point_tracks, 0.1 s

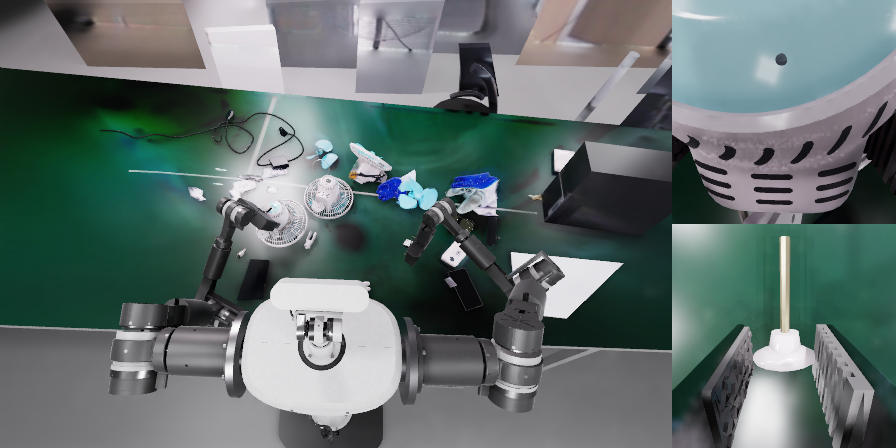R 306 130 1433, -1 52 86, 59 -69 42, 28. L -256 -18 1411, 32 13 94, 75 57 -34, 77. Camera 1336, 0 -52 -86
0: (420.7, 242.8, 1.330)
1: (411.3, 261.9, 1.423)
2: (417.5, 252.9, 1.443)
10: (252.8, 214.4, 1.298)
11: (278.4, 226.6, 1.394)
12: (261.0, 212.2, 1.427)

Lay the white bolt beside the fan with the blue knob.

0: (419.1, 245.1, 1.327)
1: (411.7, 261.3, 1.425)
2: (414.3, 257.5, 1.434)
10: (252.8, 214.4, 1.298)
11: (274.7, 223.6, 1.401)
12: (264.5, 215.2, 1.421)
